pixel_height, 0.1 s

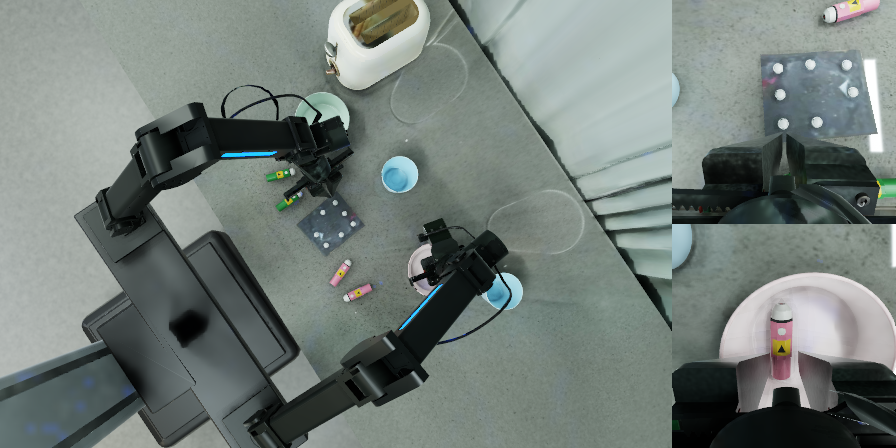R 232 1103 -20, -3 100 7, -94 -1 -35, 24. L -14 1088 136, 28 86 -42, -82 -2 -57, 3. Camera 1131, 0 100 6, 100 0 0

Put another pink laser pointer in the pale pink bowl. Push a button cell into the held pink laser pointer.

R440264030501500500509 L330194043500500500499
